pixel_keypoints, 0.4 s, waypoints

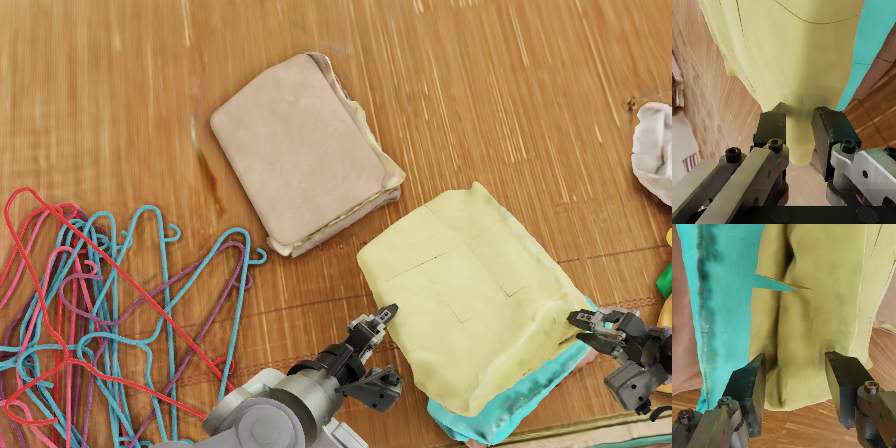R 308 132 1013, -49 -9 86, -61 -67 -42, 39. L 72 117 1041, 53 -38 76, -39 69 61, 17. Camera 1158, 0 -35 -94

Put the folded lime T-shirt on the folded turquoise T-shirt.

R827720515752693505745680522 L524733515567671509573657519
